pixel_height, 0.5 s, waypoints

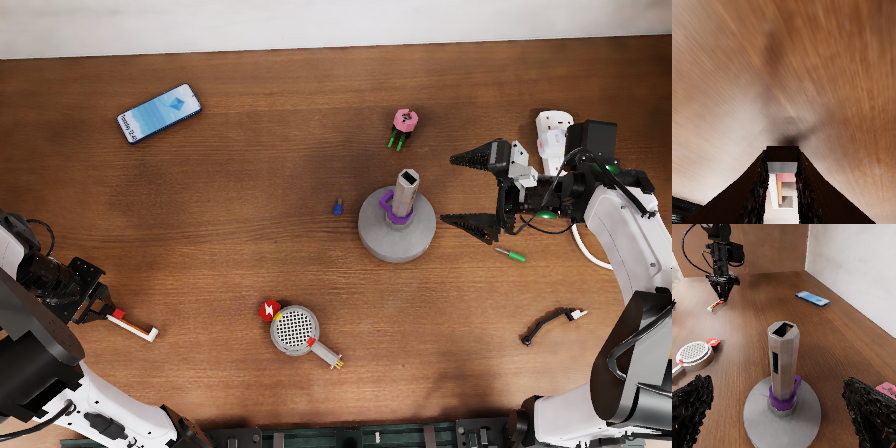R 162 704 319, -94 25 21, 22 0 98, 88. L -399 885 182, 25 96 -13, 46 1 89, 21. Camera 906, -1 94 35, 100 1 0

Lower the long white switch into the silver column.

R455188204500500500499 L125289085527519506487
